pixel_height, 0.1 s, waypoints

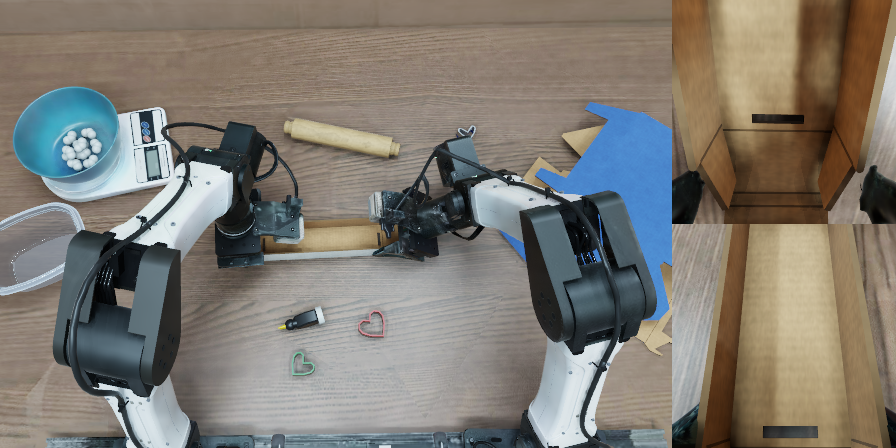R 61 882 313, -75 66 -6, -7 2 100, 55. L -156 868 300, -1 100 -3, 9 -2 -100, 70. Camera 900, -1 93 36, 100 1 0

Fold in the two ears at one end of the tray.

R379237017500499500497 L246242032499501500493
